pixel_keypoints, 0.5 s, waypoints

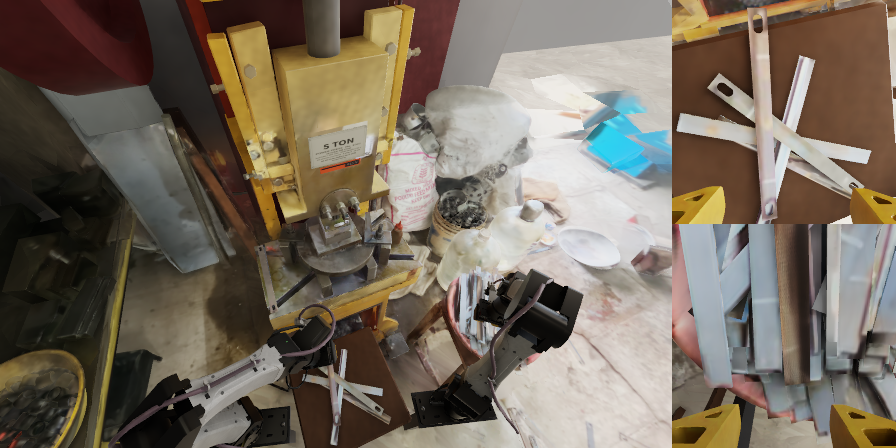R 528 338 941, 7 60 80, 94 24 -26, 38. L -47 388 793, 26 44 86, 95 -28 -15, 54. Camera 1603, -3 -64 -77

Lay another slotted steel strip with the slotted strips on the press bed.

R663625500 L483728559505727547486733544
